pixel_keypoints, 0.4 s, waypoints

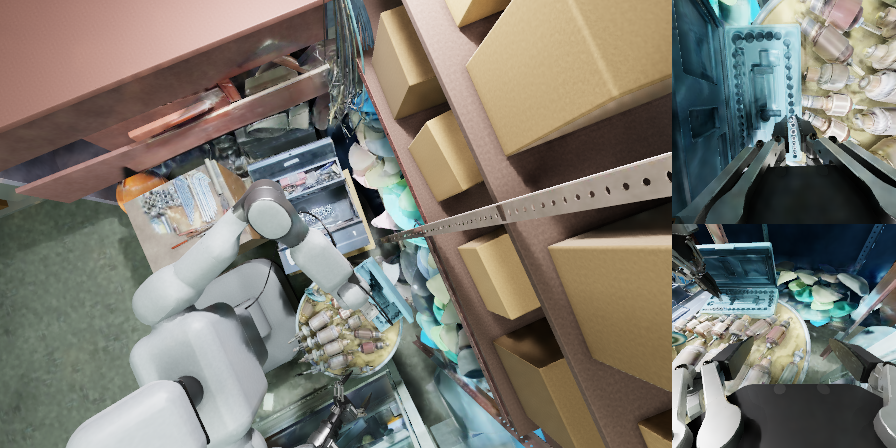R 91 553 1056, 61 -50 62, 65 76 -3, 100. L 96 276 1126, 16 26 95, -78 63 -4, 10. Camera 1230, 0 -8 -100

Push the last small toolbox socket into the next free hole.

L524610520524614518529610518
